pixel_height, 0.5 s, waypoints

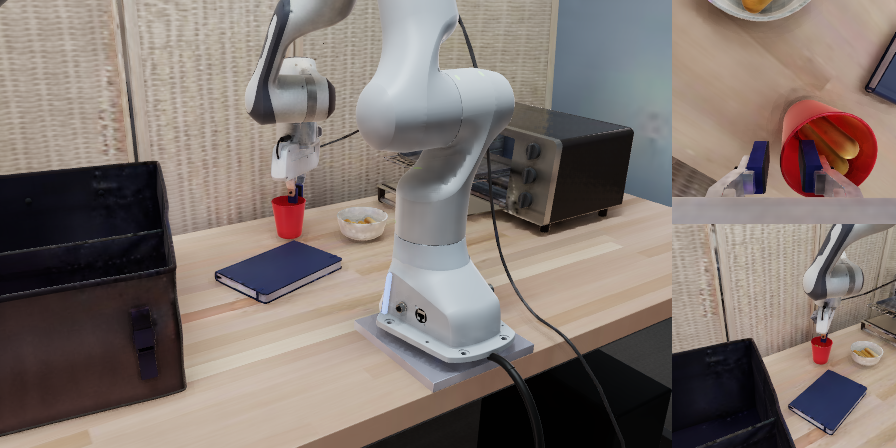R -91 466 1378, -3 99 -10, -32 -10 -94, 23. Camera 549, 0 36 93, 100 0 0

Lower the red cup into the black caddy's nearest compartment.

R295198078499501501499
